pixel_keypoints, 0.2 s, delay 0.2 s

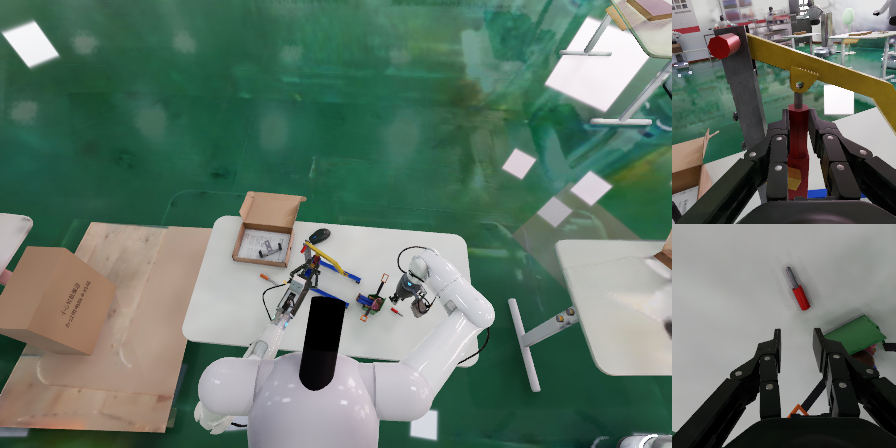R 249 306 1464, -5 47 88, -88 41 -26, 29. L -79 138 1417, 44 -77 46, 89 44 -12, 18. Camera 1495, 1 -52 -85

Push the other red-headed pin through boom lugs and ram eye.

R560606509561612510552630504 L465592500483555501477551499
